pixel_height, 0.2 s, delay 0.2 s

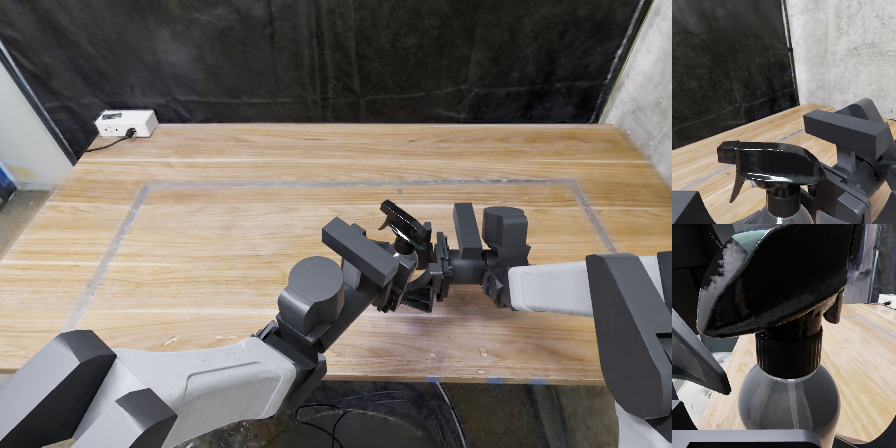R 84 560 389, -99 7 7, 8 3 100, 56. L 86 469 370, 67 -1 75, 74 9 -66, 47. Camera 635, -1 73 69, 100 1 0

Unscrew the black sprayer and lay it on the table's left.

R390283075500500500459 L401252166500500498501
